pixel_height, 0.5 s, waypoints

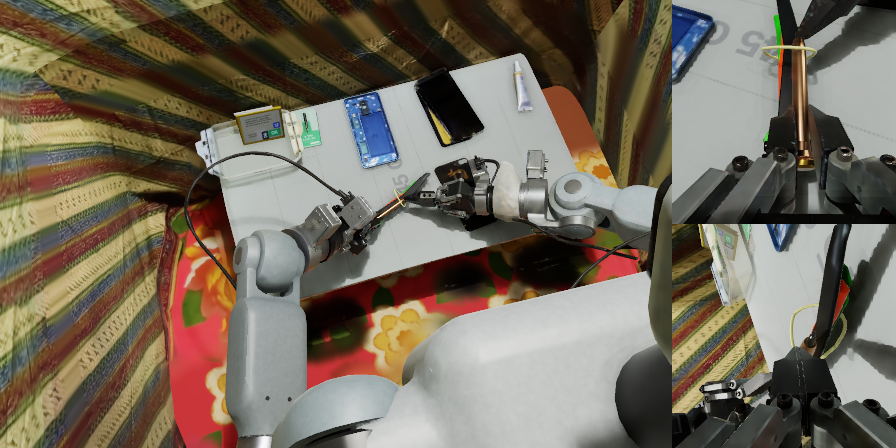R 130 1014 364, -91 39 15, 36 91 -19, 1. L 74 1022 331, 61 65 45, 60 0 -80, 9. Camera 1056, -1 96 30, 100 1 0

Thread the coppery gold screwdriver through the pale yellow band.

R409199042500500500499 L390209033501500499491
